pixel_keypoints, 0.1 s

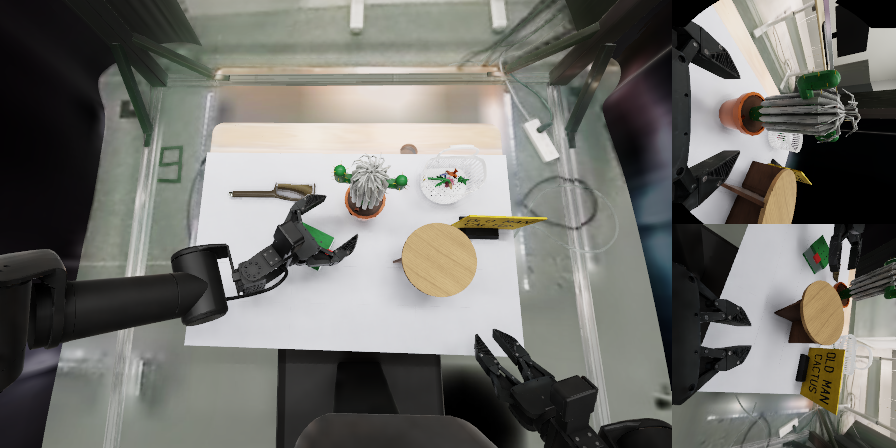R 315 233 594, -17 -45 88, 96 -27 5, 34. L 22 -24 655, 74 -50 45, 62 77 -17, 108. Camera 729, -3 -19 -98

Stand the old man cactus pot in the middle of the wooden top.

R699755500640677500667664500 L469525501528514501494453500
